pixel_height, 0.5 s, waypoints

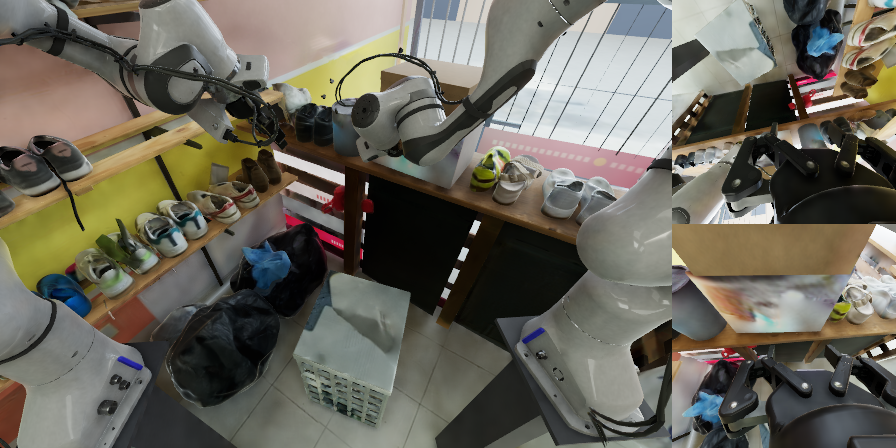R 211 456 785, 46 65 60, 78 2 -62, 88. L -167 339 677, 28 87 40, -68 -12 72, 88. Camera 624, -2 69 73, 100 2 0

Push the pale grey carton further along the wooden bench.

done
